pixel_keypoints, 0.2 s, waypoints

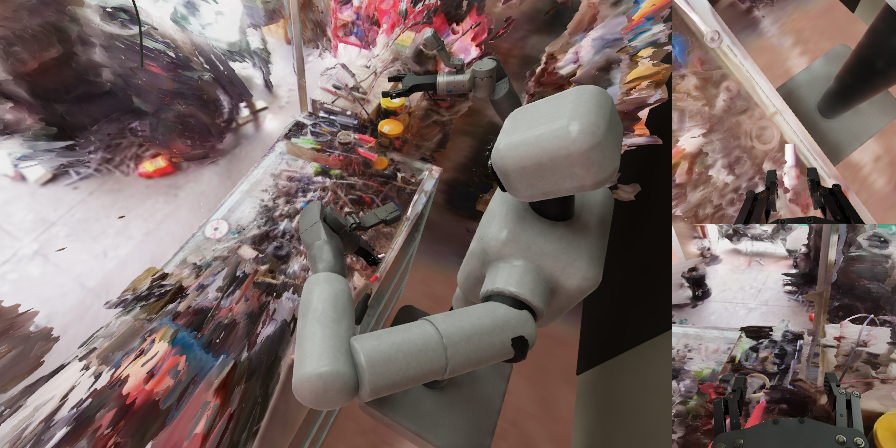R 151 -395 1054, -92 -7 39, 30 -76 58, 72. L 101 82 968, 49 29 82, 46 71 -53, 28. Camera 865, 0 -59 -80

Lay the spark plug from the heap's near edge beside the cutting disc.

L517532505542556506534539502
